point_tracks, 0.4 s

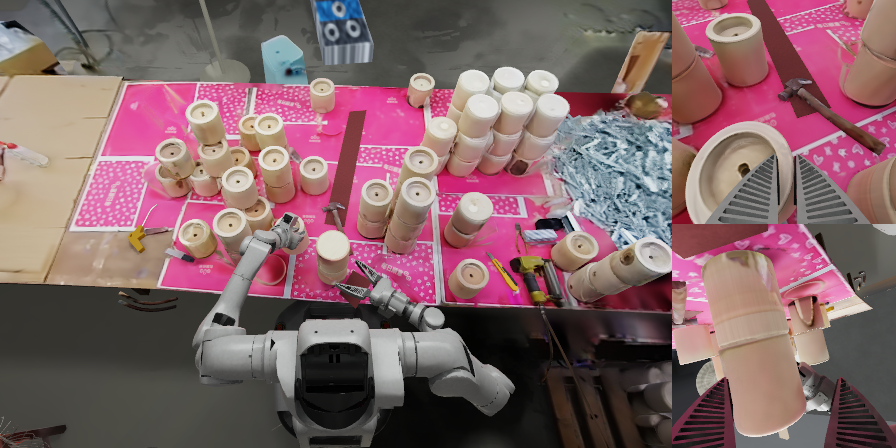R 45 183 1416, -82 -44 36, -57 57 -59, 118. L -143 32 1550, 28 -10 96, 88 43 -21, 18. Camera 1525, 0 -47 -88
0: (376.4, 290.6, 1.372)
1: (358.4, 262.1, 1.456)
2: (337.6, 286.6, 1.375)
10: (288.3, 235.7, 1.436)
11: (304.2, 234.0, 1.546)
12: (296.2, 229.9, 1.554)

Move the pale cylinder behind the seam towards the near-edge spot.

0: (367.7, 298.4, 1.367)
1: (349.9, 274.6, 1.471)
2: (329.4, 289.6, 1.360)
10: (284.3, 245.1, 1.407)
11: (299.6, 241.9, 1.519)
12: (295.4, 239.4, 1.523)
